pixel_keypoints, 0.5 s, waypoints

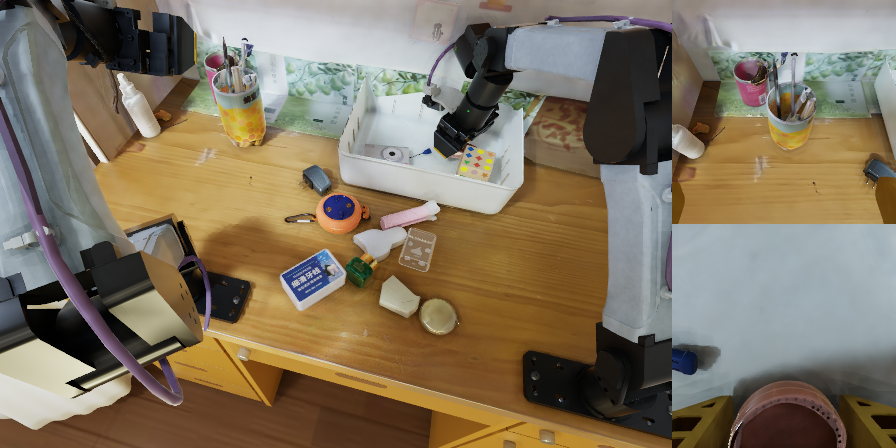R 242 -164 785, -10 44 89, 75 -55 36, 48. L -236 -229 475, 18 -35 92, 98 18 -12, 93. Camera 560, 1 -58 -82

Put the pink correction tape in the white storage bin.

R638322500598399493623371505 L246222510362246509280230508
